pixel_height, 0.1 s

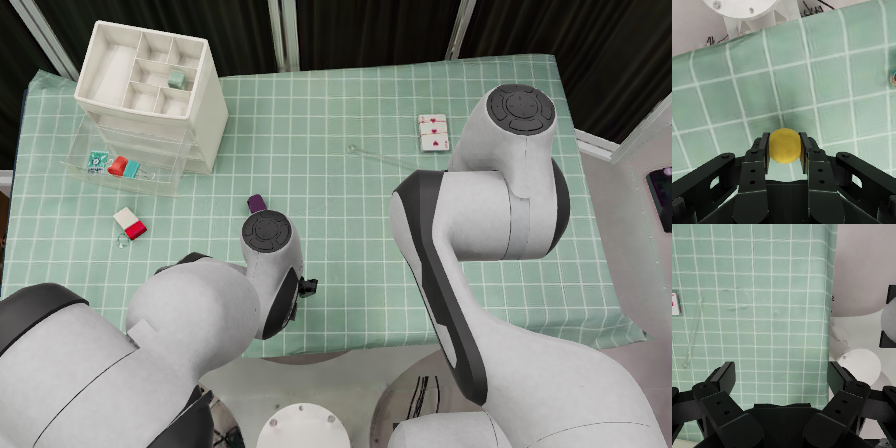R 191 854 339, -1 100 3, 2 3 -100, 85. L -84 1119 298, 0 100 0, -98 0 19, 26. Camera 1161, 1 93 36, 100 -1 0

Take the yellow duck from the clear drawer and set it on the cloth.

L284292034500500500475
